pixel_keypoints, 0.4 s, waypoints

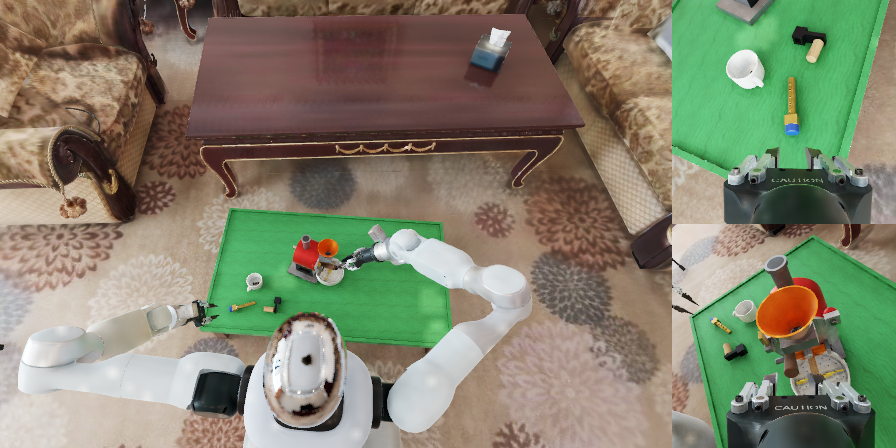R 20 147 1372, -68 28 68, 49 -52 70, 38. L -452 330 1401, 34 14 93, 27 93 -24, 33. Camera 1651, 2 -51 -86

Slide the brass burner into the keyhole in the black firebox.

R529548500501567497510551503 L375631540396639537392615538
